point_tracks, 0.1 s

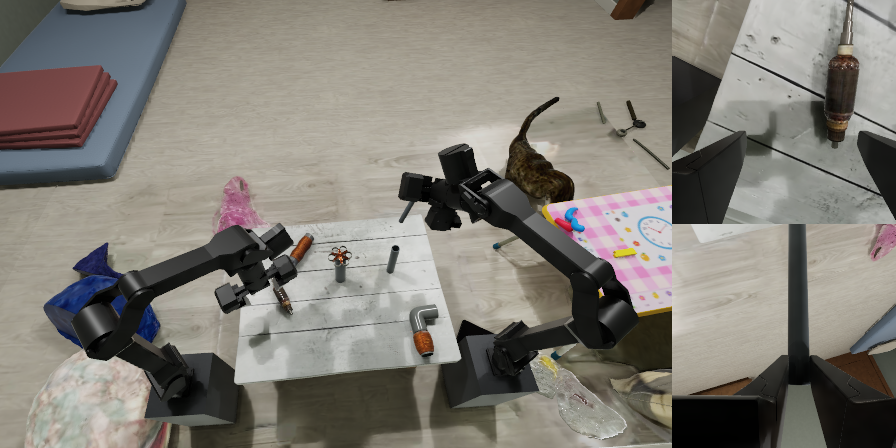R 216 -90 833, -25 -21 94, -95 -10 -28, 10. L -184 178 850, 0 56 83, 86 -43 29, 69. Camera 902, -1 -56 -83
0: (451.7, 193.6, 0.720)
1: (429.0, 188.4, 0.838)
2: (418.1, 186.8, 0.829)
10: (252.8, 273.8, 0.751)
11: (278.7, 286.5, 0.863)
12: (246.2, 303.8, 0.837)

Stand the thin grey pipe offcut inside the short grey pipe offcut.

0: (445.4, 209.4, 0.690)
1: (418.2, 199.6, 0.804)
2: (409.4, 201.0, 0.797)
10: (252.8, 273.8, 0.751)
11: (278.9, 286.3, 0.863)
12: (245.9, 303.9, 0.837)
